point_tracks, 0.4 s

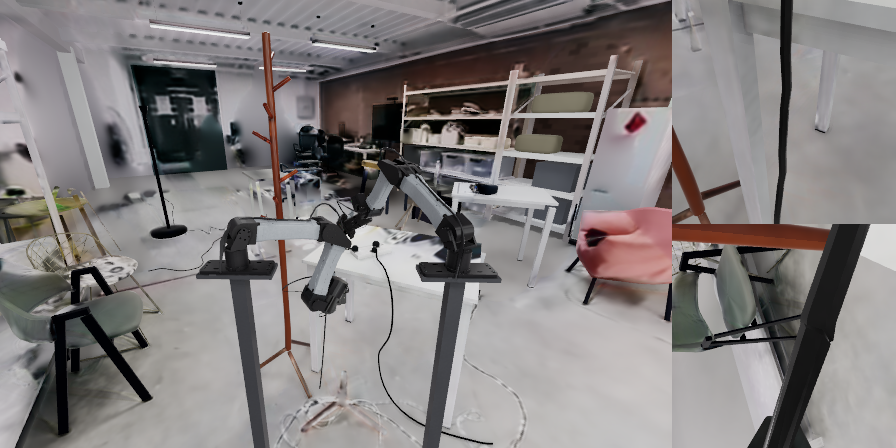R -17 44 1312, -80 41 43, 55 80 25, 4. L -35 278 1216, -4 -5 100, 100 -2 4, 98. Camera 1407, 0 -94 -34
0: (354.5, 222.7, 1.259)
1: (330.7, 231.8, 1.309)
2: (333.7, 236.0, 1.315)
10: (328.0, 300.1, 1.096)
11: (341.7, 290.8, 1.218)
12: (313.2, 291.6, 1.213)

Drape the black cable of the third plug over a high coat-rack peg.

0: (354.6, 216.3, 1.257)
1: (330.7, 225.0, 1.307)
2: (333.1, 228.6, 1.313)
10: (329.2, 301.5, 1.099)
11: (342.1, 291.6, 1.222)
12: (313.6, 292.2, 1.214)
